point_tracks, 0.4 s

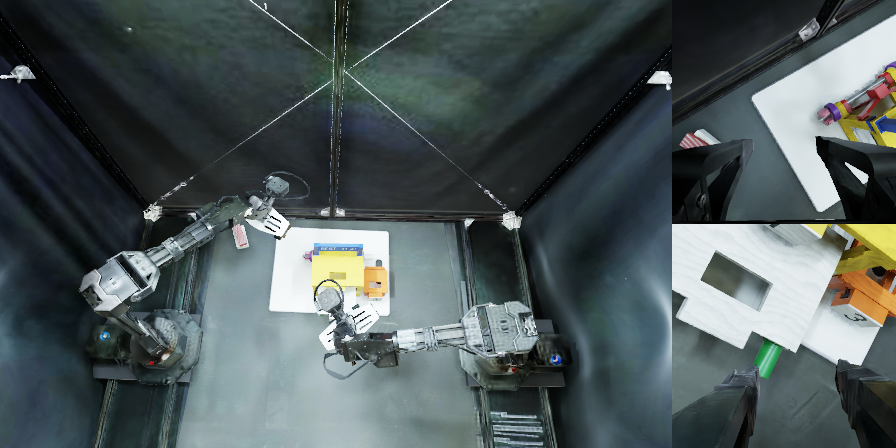R 37 242 1107, 2 -12 99, 84 -54 -8, 34. L -176 10 1187, 22 21 95, 84 45 -29, 58. Camera 1254, 3 -42 -91
0: (350.6, 332.2, 0.988)
1: (341.4, 320.3, 1.110)
2: (358.4, 309.8, 1.105)
10: (257.5, 218.2, 1.073)
11: (285.3, 233.8, 1.176)
12: (263.5, 221.4, 1.199)

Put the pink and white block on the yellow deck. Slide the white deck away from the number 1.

0: (360.8, 315.9, 0.989)
1: (347.5, 324.8, 1.098)
2: (356.9, 307.1, 1.111)
10: (238.2, 225.0, 1.121)
11: (260.3, 231.2, 1.240)
12: (234.1, 230.6, 1.239)
